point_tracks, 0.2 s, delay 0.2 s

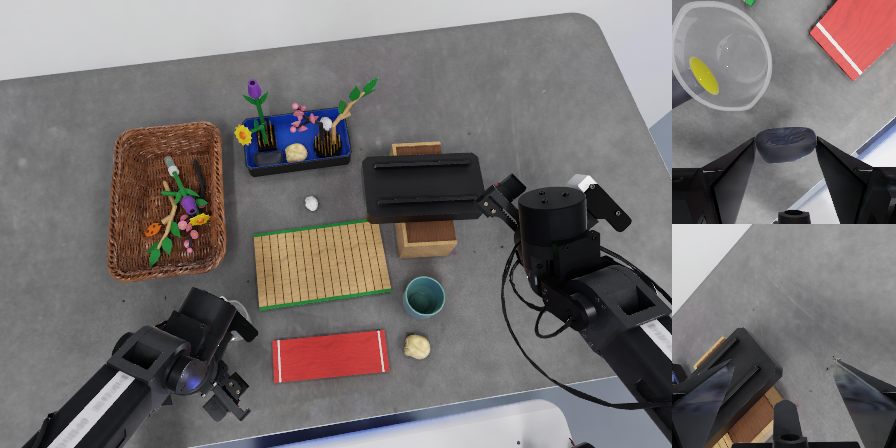R 270 -17 621, 20 -40 89, 73 67 14, 88. L -186 230 655, -1 38 93, 73 63 -25, 55. Camera 743, 0 -36 -93
0: (542.3, 250.2, 0.513)
1: (497.8, 187.1, 0.613)
2: (548.0, 237.3, 0.628)
10: (190.1, 369.6, 0.544)
11: (230.3, 392.8, 0.646)
12: (197.6, 357.4, 0.664)

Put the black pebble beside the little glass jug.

0: (522.7, 217.8, 0.516)
1: (480.5, 171.4, 0.627)
2: (519.2, 232.1, 0.637)
10: (193.4, 366.0, 0.580)
11: (222.6, 377.7, 0.688)
12: (208.3, 362.4, 0.696)
